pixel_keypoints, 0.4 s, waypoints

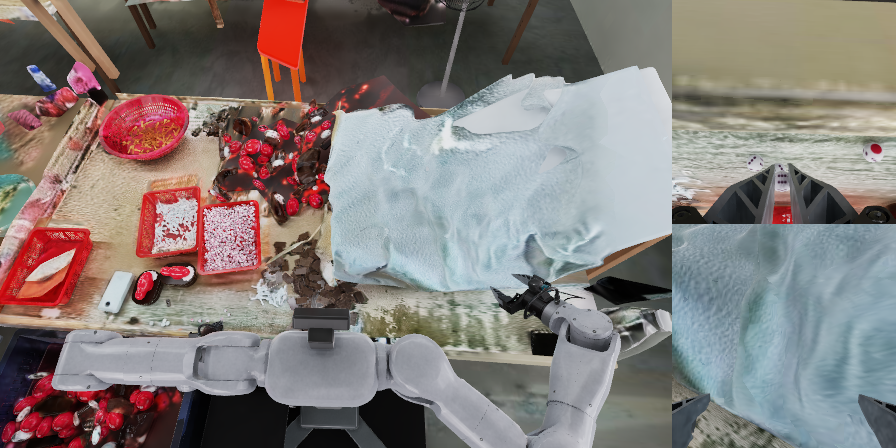R 486 169 1007, -37 -35 86, 89 -41 21, 78. L -407 341 1225, 5 -26 97, -100 0 5, 7. Camera 1264, 0 -49 -87

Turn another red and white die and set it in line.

L373678509385648508389649509
